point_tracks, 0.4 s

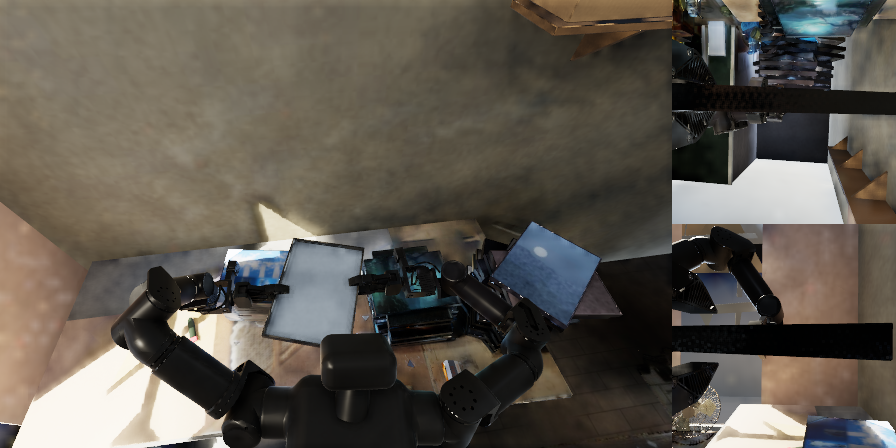R 50 203 993, -100 7 -5, 1 62 78, 45. L -162 220 982, 100 -7 5, -1 -63 -78, 21. Camera 1397, -1 -63 -78
0: (387.4, 282.9, 0.999)
1: (351.7, 281.0, 0.967)
2: (351.0, 290.2, 1.019)
10: (248.7, 294.7, 0.976)
11: (285.2, 288.9, 0.966)
12: (286.8, 294.5, 0.998)

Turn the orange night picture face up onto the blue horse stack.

0: (385.0, 283.2, 0.999)
1: (349.2, 282.0, 0.970)
2: (348.7, 290.5, 1.016)
10: (248.7, 294.7, 0.976)
11: (285.6, 290.3, 0.974)
12: (286.4, 293.1, 0.990)
